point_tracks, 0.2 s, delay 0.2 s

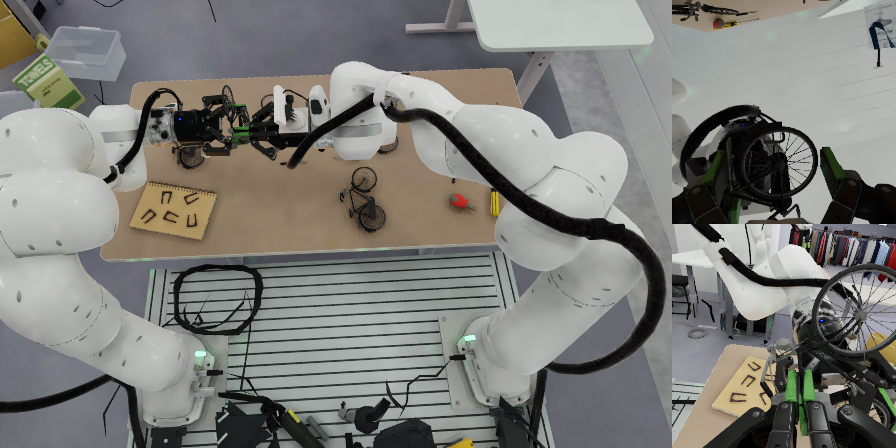R -216 -205 939, -99 2 13, 0 -99 16, 3. L -211 -238 997, 99 -7 8, -8 -98 21, 76. Camera 1028, 0 -41 -91
0: (292.1, 129.9, 0.923)
1: (239.6, 137.6, 0.937)
2: (240.0, 127.8, 0.941)
10: (196.1, 126.7, 0.988)
11: (246.7, 105.7, 1.007)
12: (248.2, 143.2, 0.987)

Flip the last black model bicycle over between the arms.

0: (291.7, 130.1, 0.924)
1: (239.3, 137.2, 0.938)
2: (239.6, 128.6, 0.941)
10: (192.4, 126.8, 0.987)
11: (243.1, 104.9, 1.007)
12: (244.6, 144.3, 0.986)
